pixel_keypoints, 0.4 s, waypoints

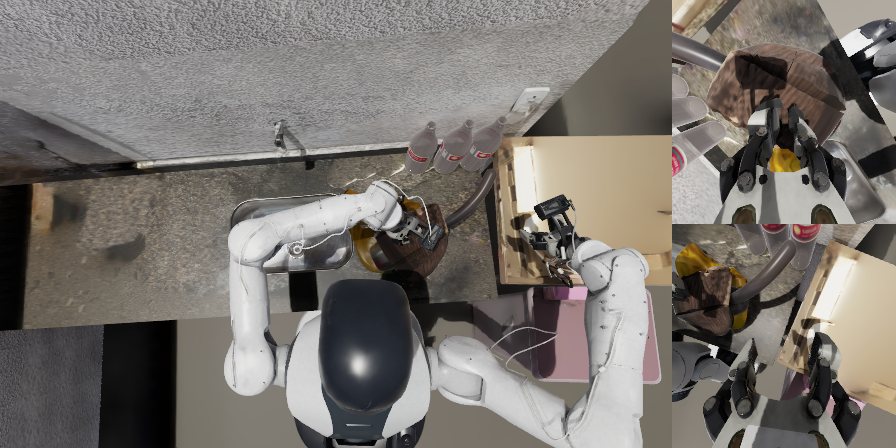R 518 8 1043, -22 -38 90, 92 -38 6, 74. L 221 39 1179, 51 36 78, -53 85 -5, 9. Camera 1357, -6 -19 -98

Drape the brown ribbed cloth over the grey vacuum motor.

R732534500681516500715493500 L559499506572525506576517506
